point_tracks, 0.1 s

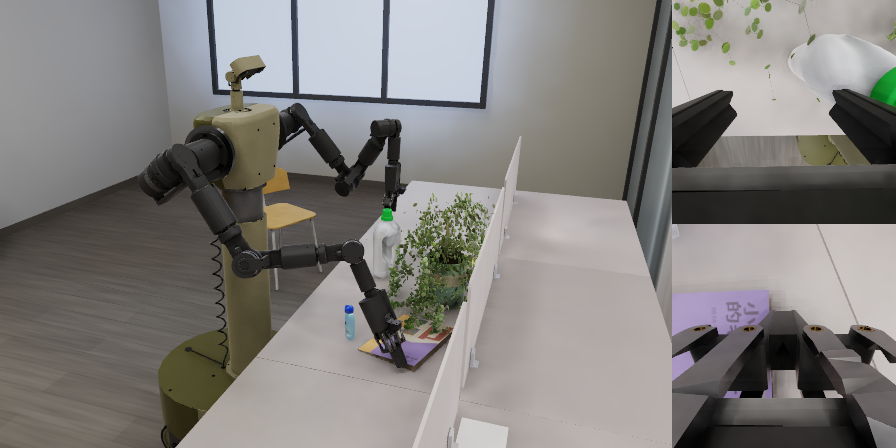R 180 383 1657, 40 92 2, -62 29 -73, 0. L 208 -34 2274, -2 95 32, -32 30 -90, 78. Camera 958, 0 -94 -34
0: (383.2, 321.9, 1.654)
1: (402.3, 359.4, 1.664)
2: (398.4, 362.7, 1.650)
10: (391.9, 185.0, 2.236)
11: (387.1, 218.9, 2.231)
12: (393.1, 211.7, 2.318)

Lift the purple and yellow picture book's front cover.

0: (383.6, 319.5, 1.651)
1: (402.8, 357.0, 1.661)
2: (398.9, 360.2, 1.647)
10: (391.9, 184.9, 2.236)
11: (387.1, 218.8, 2.231)
12: (393.1, 211.7, 2.318)
